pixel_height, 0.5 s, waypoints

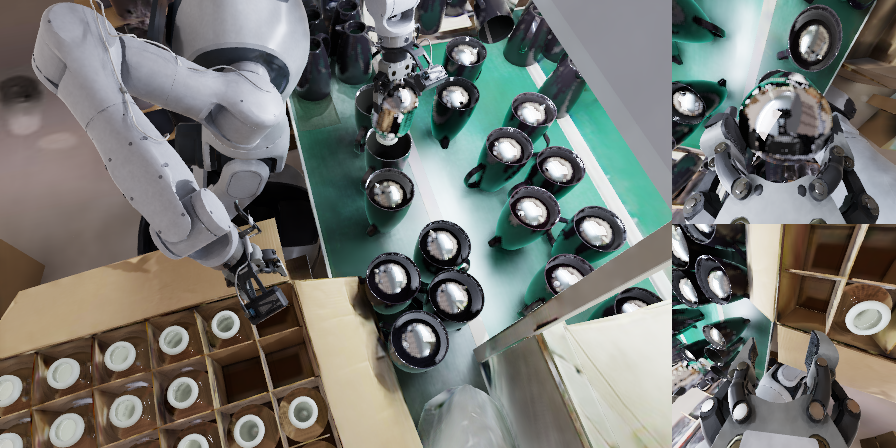R -130 815 282, 37 93 -6, -85 32 -42, 68. L 148 796 727, 13 94 -31, -81 -8 -58, 104. Camera 1147, 0 89 45, 100 0 0

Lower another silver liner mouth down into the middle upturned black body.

R226306294473517526501 L390127251508503494459
